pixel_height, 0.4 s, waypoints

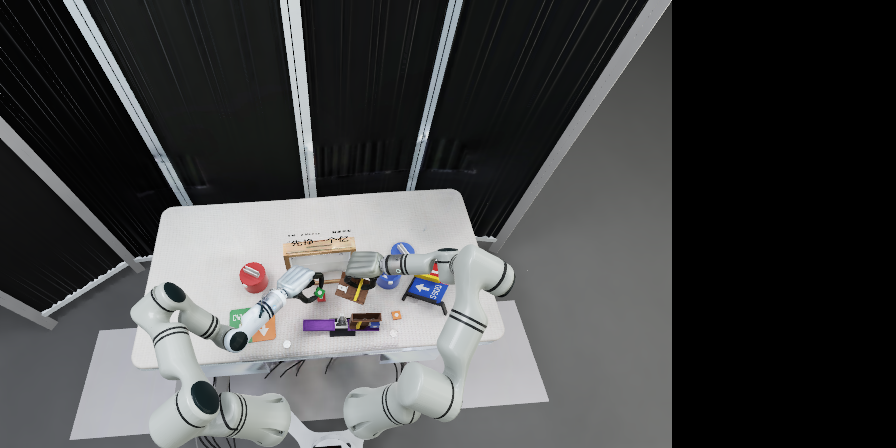R 57 1069 476, -9 88 -46, -96 4 28, 7, tips -13 101 101, -31 111 130, -29 87 77, -41 86 60, -60 81 54. L -70 1098 476, 73 65 -20, 46 -25 85, 25, tips 16 95 111, 42 115 138, 36 84 80, 49 85 63, 64 81 53. Camera 1233, -1 83 55, 100 1 0

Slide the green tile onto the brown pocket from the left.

R360288164500500500493t500500500i500499500l500500500 L322285157486501454475i500500500l500500500
